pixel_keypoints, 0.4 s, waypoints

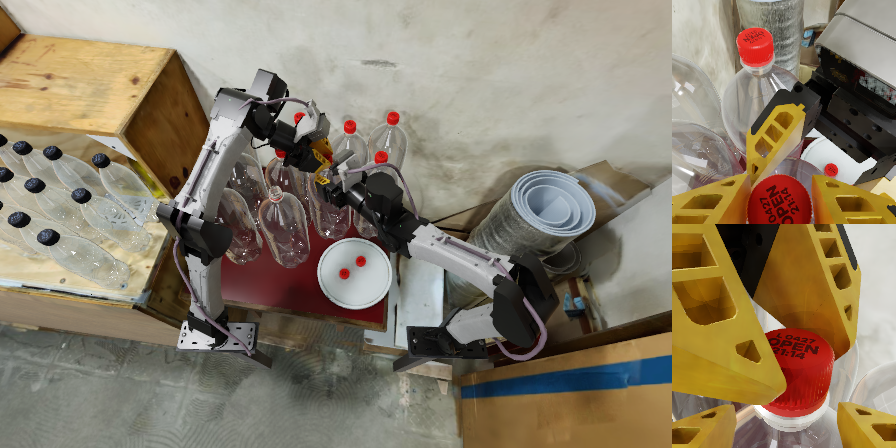R -18 -126 762, -65 -61 44, 75 -61 26, 49. L -22 -152 729, 85 33 41, -11 87 -49, 30. Camera 913, 1 -49 -87

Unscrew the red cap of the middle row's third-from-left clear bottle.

R527466501483434506502413503 L444365501490410503492390499
